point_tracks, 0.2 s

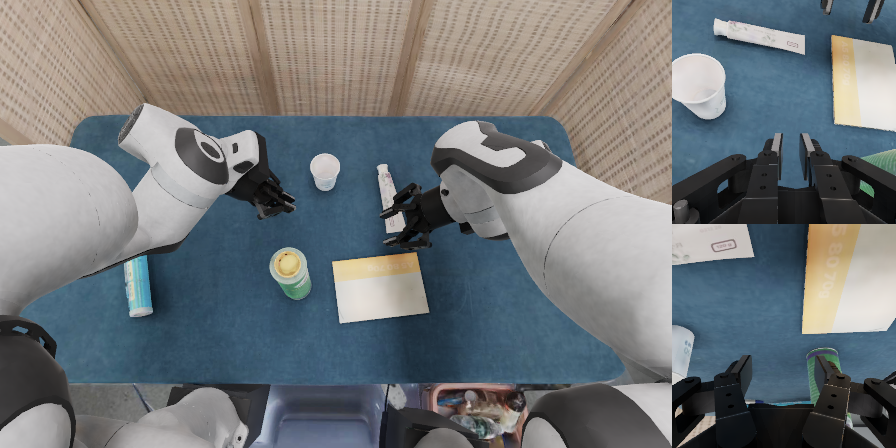R 114 8 775, -66 32 67, 8 93 -37, 52. L -105 -46 769, 58 30 75, 18 86 -48, 15. Camera 861, 2 -35 -94
0: (436.9, 207.9, 0.694)
1: (387.0, 212.3, 0.788)
2: (391.5, 243.5, 0.762)
10: (242.4, 180.2, 0.678)
11: (287.4, 209.4, 0.760)
12: (285.5, 195.7, 0.777)

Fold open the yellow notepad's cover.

0: (436.2, 213.0, 0.743)
1: (387.5, 220.6, 0.827)
2: (391.0, 241.3, 0.809)
10: (272.1, 179.7, 0.667)
11: (306.2, 206.3, 0.764)
12: (303.4, 198.8, 0.773)
